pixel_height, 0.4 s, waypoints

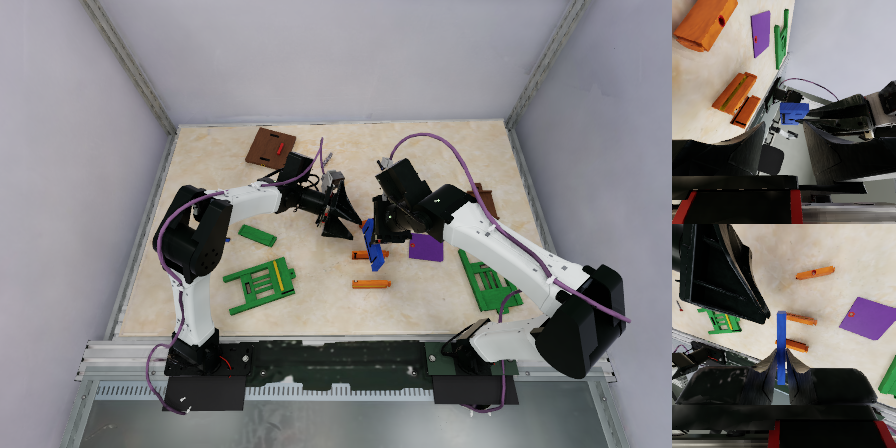R 73 700 350, -34 86 38, 94 31 13, 13. L 21 734 396, 93 29 -22, 33 -93 14, 60. Camera 862, -2 88 48, 100 3 0

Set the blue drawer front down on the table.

R377237161500500500489 L352225148502504495501
